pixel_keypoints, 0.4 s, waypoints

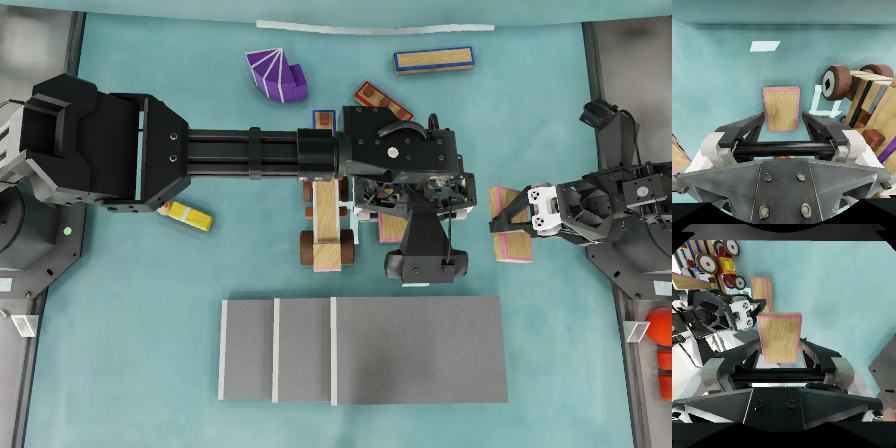R 234 7 584, -61 21 76, 79 11 60, 63. L 94 -24 646, -4 21 98, -100 1 -4, 66. Camera 668, 1 -21 -98

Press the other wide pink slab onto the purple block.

R775476512669505538688509494 L585431485536470489599469487
